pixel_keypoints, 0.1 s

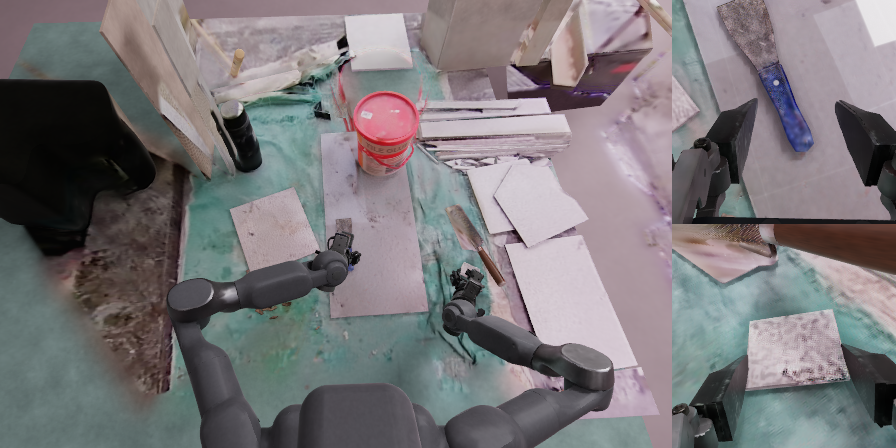R 480 180 1424, 38 -31 87, 87 44 -22, 64. L 41 89 1335, 19 -11 97, 95 28 -16, 51. Camera 1383, -2 -43 -90

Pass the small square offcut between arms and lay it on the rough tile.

R627598501626571498636579505 L506549500523544499501533501
